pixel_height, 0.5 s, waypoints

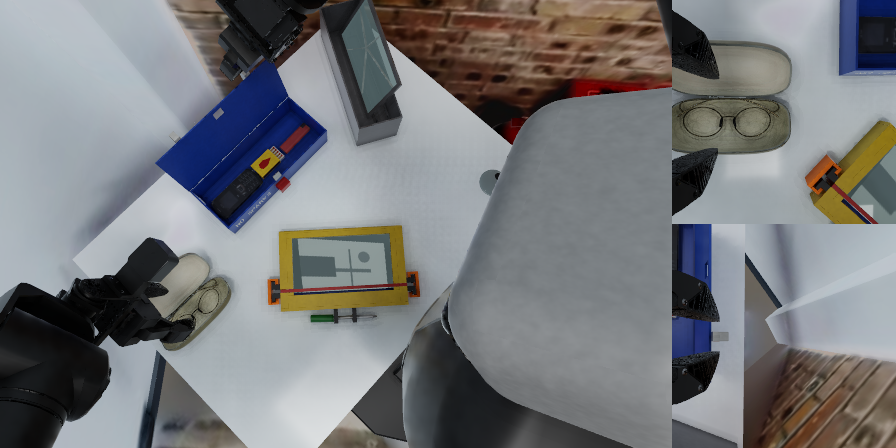R -159 646 407, -31 91 29, 68 0 73, 30. L -285 769 -3, 19 98 6, 70 -9 -70, 69. Camera 854, 0 98 19, 100 0 0

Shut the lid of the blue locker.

R245070182500500500499 L179307084500500500501
